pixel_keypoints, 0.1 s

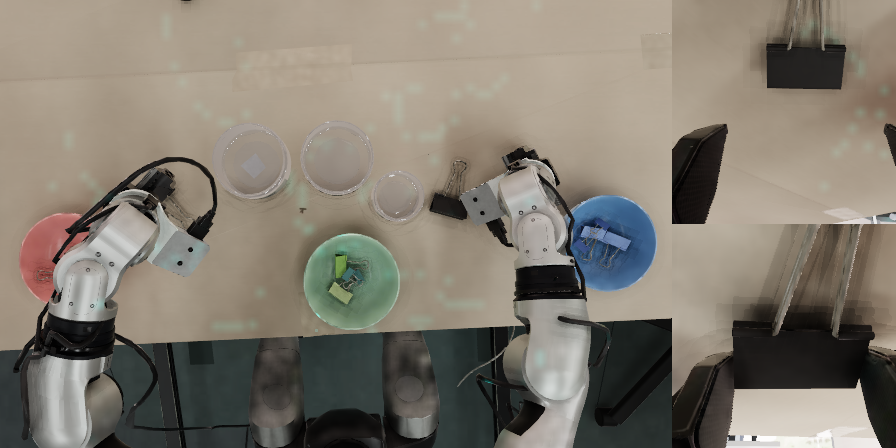R 281 -72 703, 42 -22 88, -44 -90 -1, 51. L -246 -32 643, -26 -23 94, -66 75 1, 73. Camera 722, -1 2 -100

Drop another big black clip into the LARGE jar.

R694446450707442457696411458 L299495500288501500333426500
